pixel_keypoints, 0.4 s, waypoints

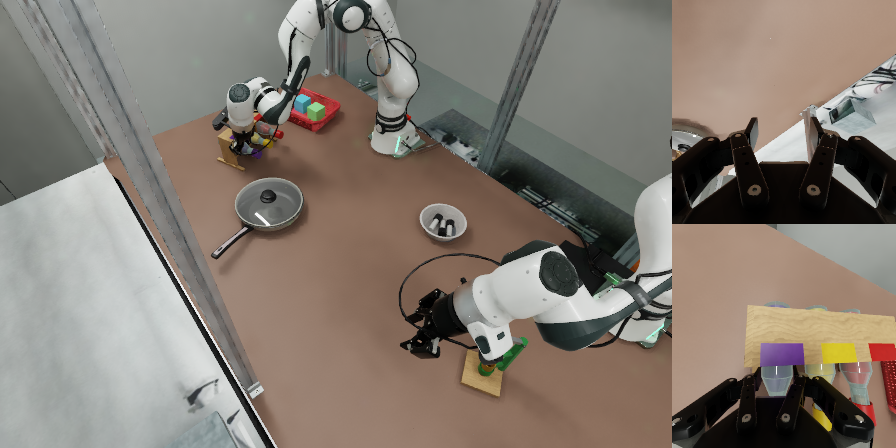R -377 -308 1600, -19 34 92, 50 -78 38, 51. L 152 229 831, -49 45 75, -29 72 -63, 59. Camera 1100, 0 -65 -76

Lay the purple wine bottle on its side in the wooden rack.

R408363499406392503411383495 L611639499568685503575640497
